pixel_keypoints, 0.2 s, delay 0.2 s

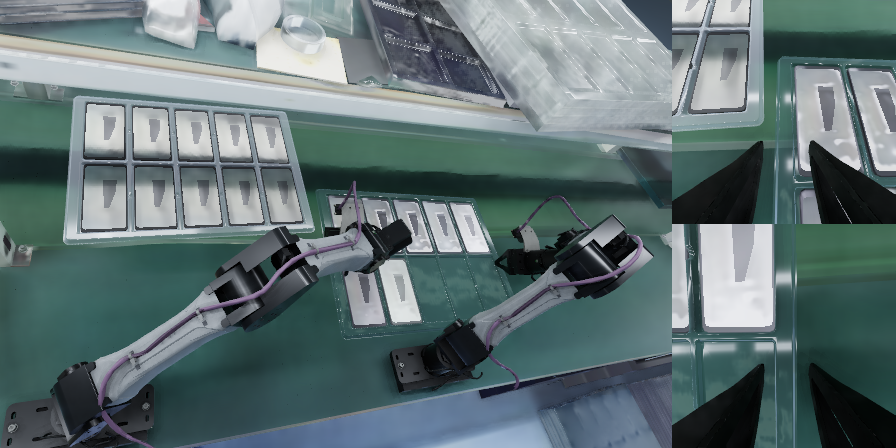R 475 108 1129, -39 12 91, 92 3 39, 44. L 0 26 960, -33 -24 91, 94 0 34, 45. Camera 825, 33 -51 -79

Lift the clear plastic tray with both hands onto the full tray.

R699560512655563510674561512 L514549524508527520485526523
